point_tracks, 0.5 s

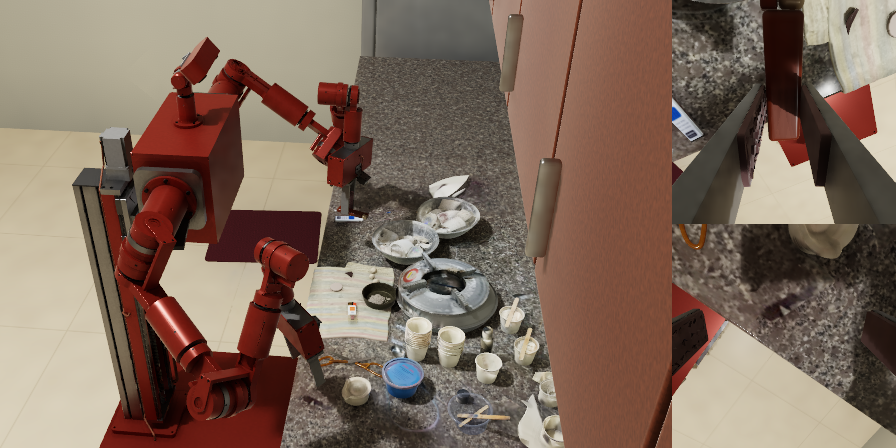R -59 289 1612, 22 79 57, 51 41 -76, 94. L 29 -43 2037, -5 87 48, -47 41 -78, 19. Camera 1254, 0 -83 -56
0: (292.3, 323.2, 1.543)
1: (293.8, 350.6, 1.655)
2: (320.8, 381.1, 1.569)
10: (350.1, 164.9, 1.978)
11: (343.9, 210.2, 2.021)
12: (350.9, 204.3, 2.052)

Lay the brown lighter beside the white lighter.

0: (292.2, 323.3, 1.543)
1: (293.7, 350.7, 1.655)
2: (320.7, 381.2, 1.569)
10: (347.5, 181.8, 2.069)
11: (346.1, 225.0, 2.112)
12: (347.8, 219.1, 2.141)
